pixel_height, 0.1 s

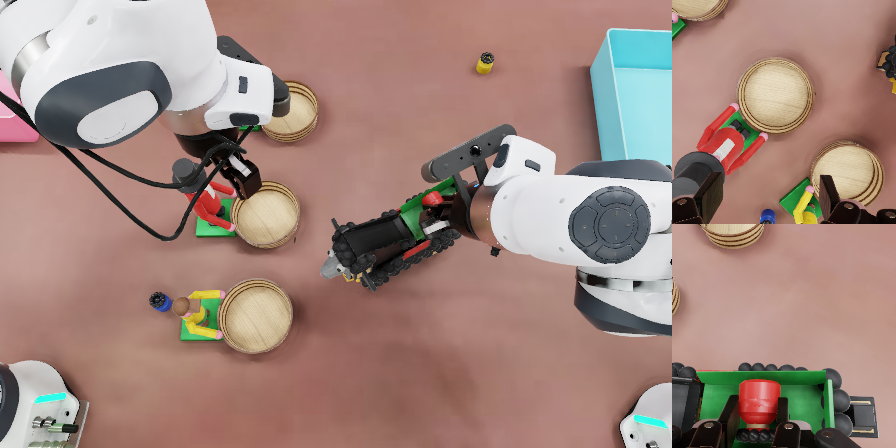R 143 719 306, -25 87 43, 87 1 49, 29. L -168 644 324, -2 100 -1, 71 1 -70, 68. Camera 896, -2 93 36, 100 2 0

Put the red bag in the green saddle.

R439207178500500500471 L227176252500500500499
